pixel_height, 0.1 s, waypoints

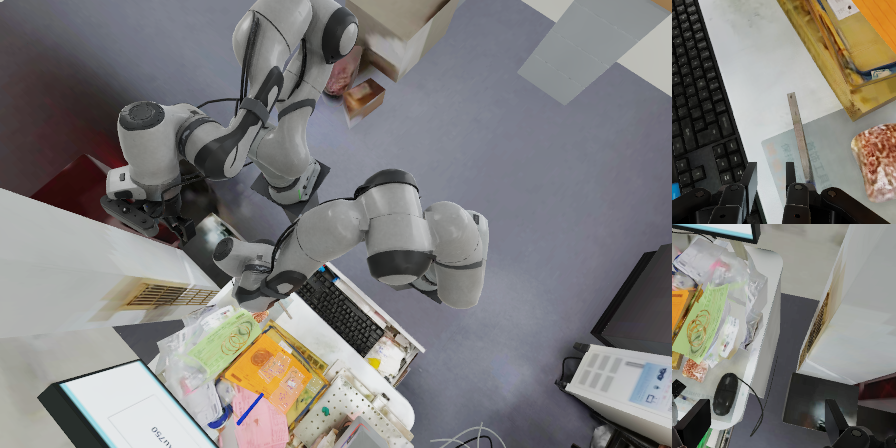R -419 774 167, -27 88 -40, -86 -4 50, 88. L -189 1109 30, 28 91 -30, -89 13 -44, 26. Camera 1169, 0 97 24, 100 0 0

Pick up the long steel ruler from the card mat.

L271288062493490499501
